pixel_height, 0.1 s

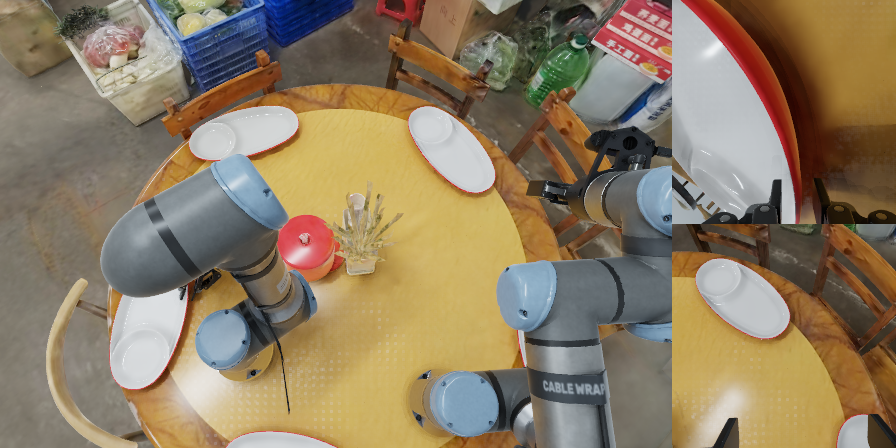R 406 638 331, 13 87 47, 96 0 -26, 88. L -397 1048 251, -40 64 -66, 83 56 4, 24. Camera 1074, 0 92 40, 100 0 0

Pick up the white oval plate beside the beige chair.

L187296023499500500476
